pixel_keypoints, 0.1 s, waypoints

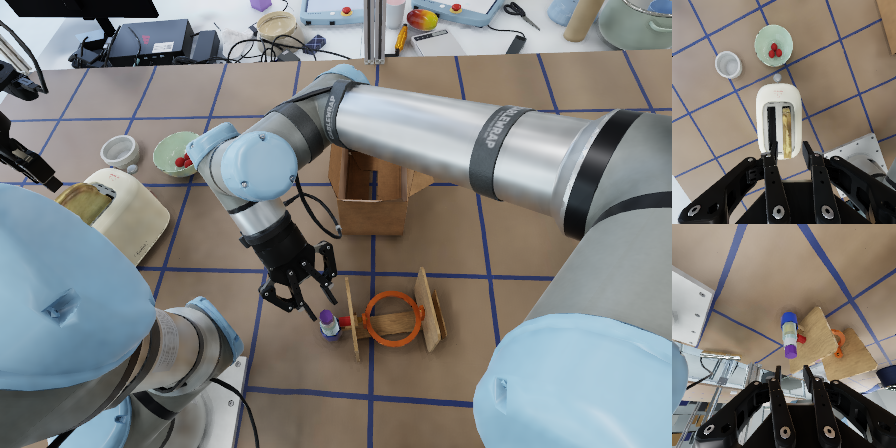R -26 137 635, 47 80 38, 78 -57 25, 39. L -506 -76 655, 8 49 87, 88 37 -29, 41. Camera 775, -8 -49 -87

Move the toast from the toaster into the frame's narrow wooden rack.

R442522436468625443494594441 L152362500222442501201426499
